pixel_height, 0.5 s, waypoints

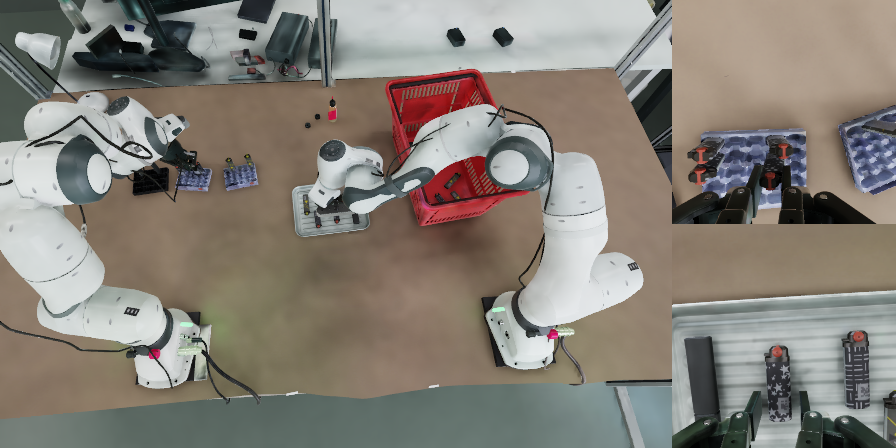R -16 1149 567, -1 100 0, -99 -1 -11, 36. L -520 1093 706, 18 98 8, 98 -18 -7, 20. Camera 1166, -1 91 41, 100 1 0

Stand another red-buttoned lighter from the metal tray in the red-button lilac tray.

R335209017500500500501 L192168068500500500480
